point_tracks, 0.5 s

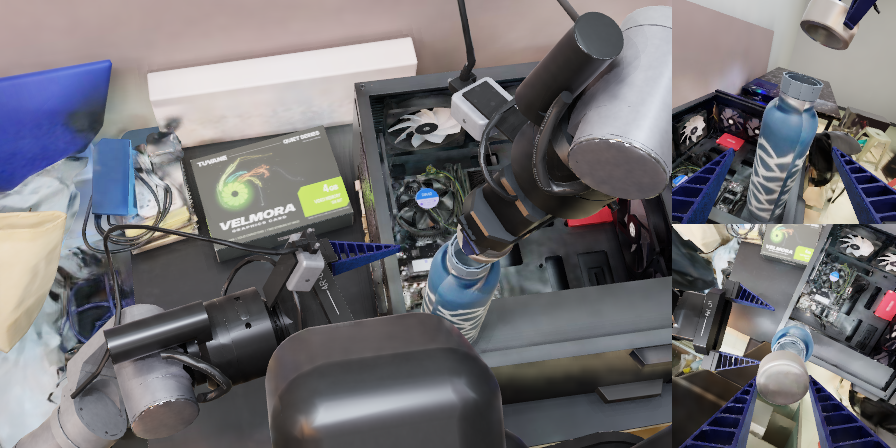R 143 9 910, -27 28 92, 81 -45 37, 51. L 78 64 1017, 93 -30 20, 36 71 -61, 100. Camera 1332, 0 -41 -91
0: (550.2, 194.3, 0.799)
1: (460.7, 251.3, 0.897)
2: (518.0, 216.7, 0.923)
10: (303.0, 321.7, 0.993)
11: (435.4, 329.8, 0.981)
12: (388.7, 243.6, 1.054)

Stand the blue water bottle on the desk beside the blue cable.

0: (529.5, 180.5, 0.801)
1: (474.0, 236.5, 0.908)
2: (499.4, 222.1, 0.917)
10: (303.9, 326.5, 1.006)
11: (434.4, 339.3, 0.996)
12: (389.8, 245.5, 1.060)
